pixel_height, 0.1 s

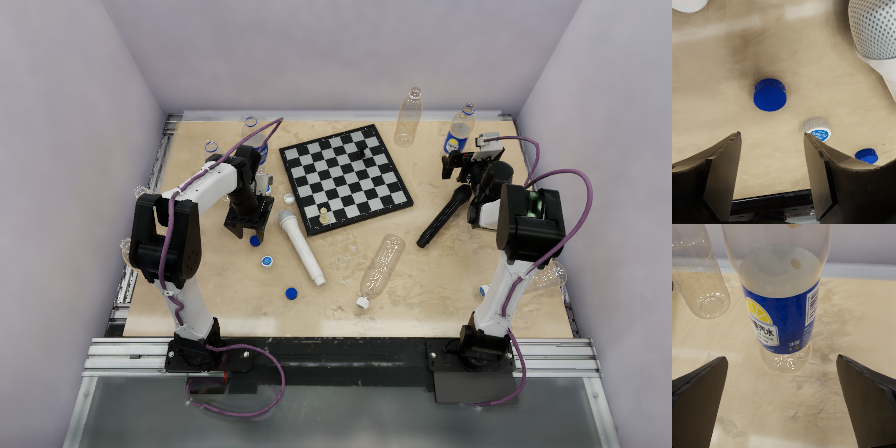R 342 871 681, -14 12 98, 99 3 13, 88. L -229 913 461, 5 100 1, 98 -4 -19, 53. Camera 968, -1 88 47, 100 1 0

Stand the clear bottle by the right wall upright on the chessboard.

R479173124485528511501 L244230091497501505501
